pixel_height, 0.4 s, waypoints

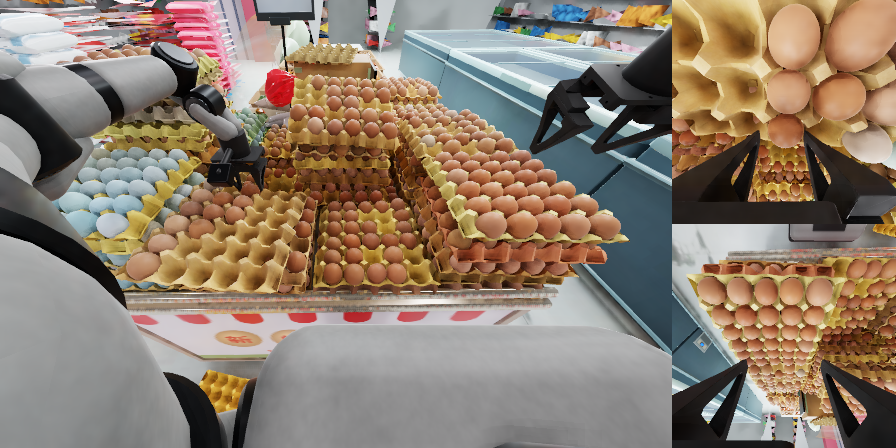R 340 148 295, 0 95 30, -100 0 1, 89. L -221 320 440, 0 100 0, -100 0 5, 54. Base. Camera 526, -1 73 69, 100 1 0

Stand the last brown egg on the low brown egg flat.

R570145379500500500499 L248187204500500501488 B500500500
